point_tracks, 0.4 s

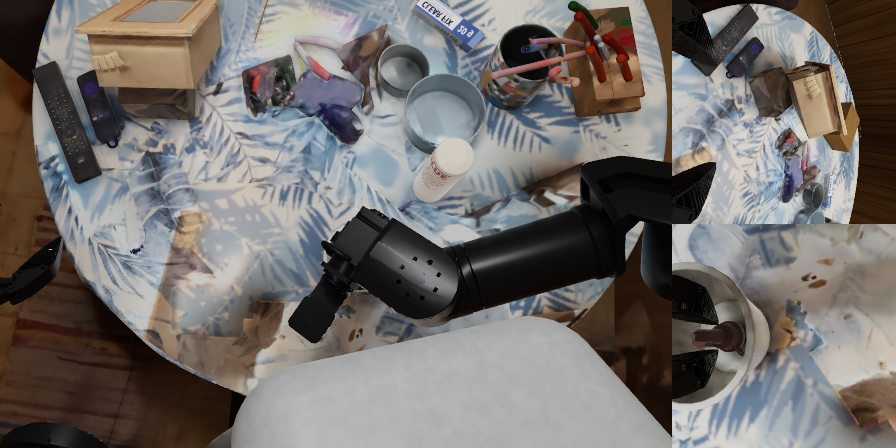R 40 58 848, 4 12 99, -81 -58 10, 25. L -391 -8 668, 38 -61 70, 89 46 -9, 92. Camera 896, 0 -18 -98
0: (360.5, 255.0, 0.729)
1: (371.2, 267.1, 0.846)
2: (348.9, 251.2, 0.850)
10: (-48.7, 281.2, 0.584)
11: (71.2, 237.7, 0.663)
12: (-1.1, 198.3, 0.673)

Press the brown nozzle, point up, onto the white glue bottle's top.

0: (359.8, 255.7, 0.731)
1: (364.4, 263.2, 0.849)
2: (354.5, 256.1, 0.851)
